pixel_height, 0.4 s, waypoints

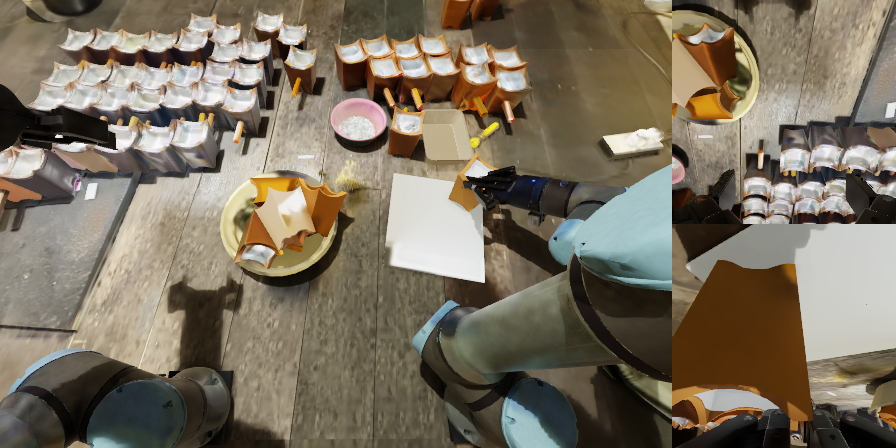R 339 644 415, -61 57 55, -64 5 -76, 11. L -366 347 292, 0 89 46, -100 1 -2, 88. Camera 770, 0 91 42, 100 0 0

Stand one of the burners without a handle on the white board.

R470183124500500500517
